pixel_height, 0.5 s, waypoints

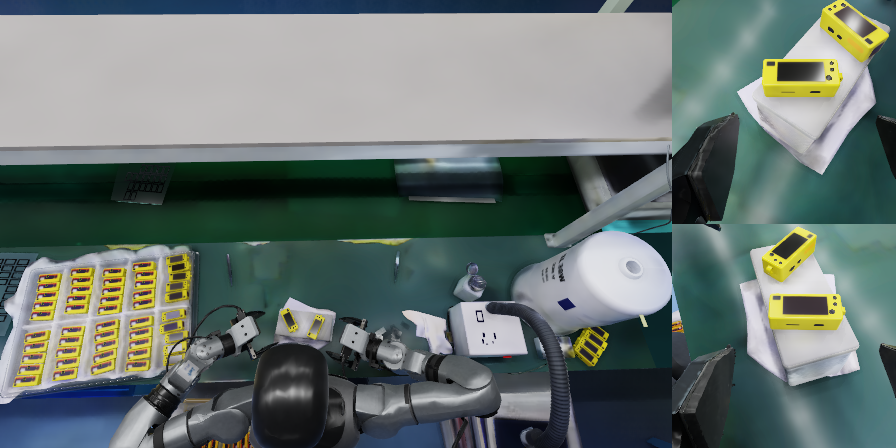R 17 898 96, -77 55 31, 38 1 93, 79. L -159 907 115, 72 58 39, 48 0 -88, 78. Camera 1017, 2 91 41, 100 -2 0

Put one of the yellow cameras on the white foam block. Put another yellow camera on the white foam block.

R338335118501501499501 L268329110500500500501
